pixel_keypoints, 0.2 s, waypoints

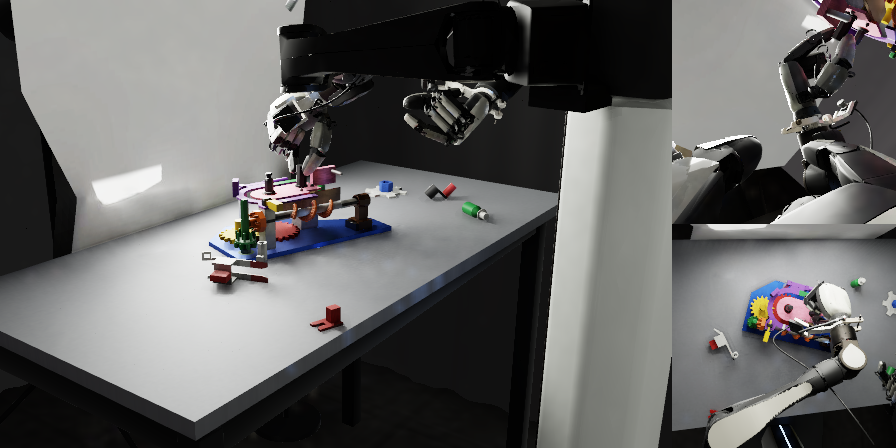R 145 -220 1526, -100 -8 -1, -4 66 -75, 30, tips -12 -100 80, -12 -44 85, -23 -74 14, -41 -74 7, -58 -73 -5. L -68 -106 1514, 4 97 24, -73 -13 67, 18, tips 14 -93 77, 13 -49 76, 18 -72 14, 35 -73 4, 53 -71 -3. Camera 492, 0 -95 -31

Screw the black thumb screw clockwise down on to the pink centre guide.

R634339499573320501574345498t500500500i500499500 L463329501462421499469423501t500500500m500500500r500500500
